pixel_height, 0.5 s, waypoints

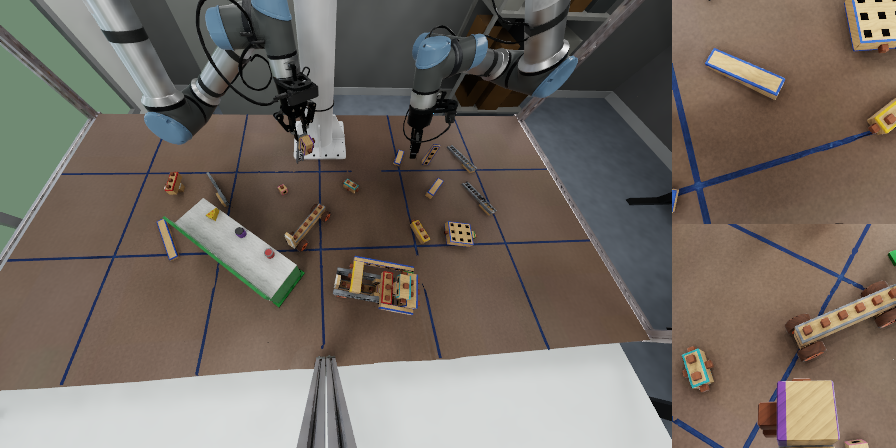R -94 503 556, 12 97 -20, -84 -1 -55, 31. L 318 574 570, 18 97 -17, -24 -12 -96, 46. Camera 809, 4 91 42, 100 -5 0

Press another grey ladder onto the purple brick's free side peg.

R301135306500500500469 L446156211560543490501
